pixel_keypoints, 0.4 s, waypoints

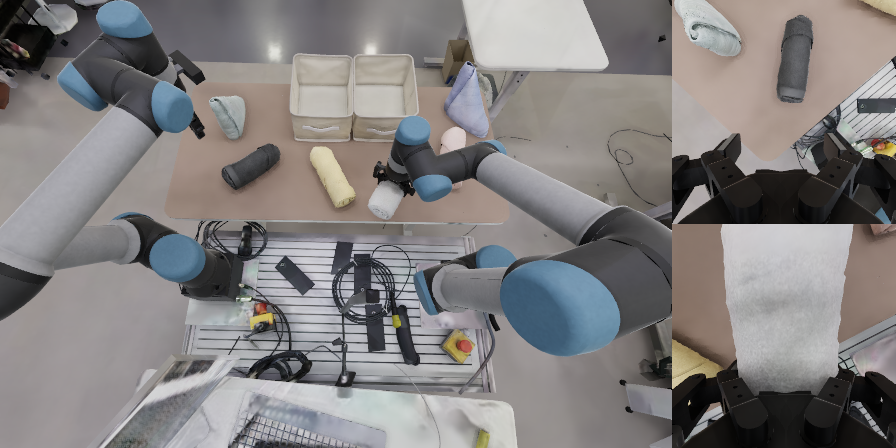R 177 -112 981, -1 36 93, 87 46 -17, 67. L -386 -261 822, -1 36 93, 72 65 -24, 85. Camera 1000, 1 -35 -94

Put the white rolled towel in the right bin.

R559337497548372495563377500 L333302500
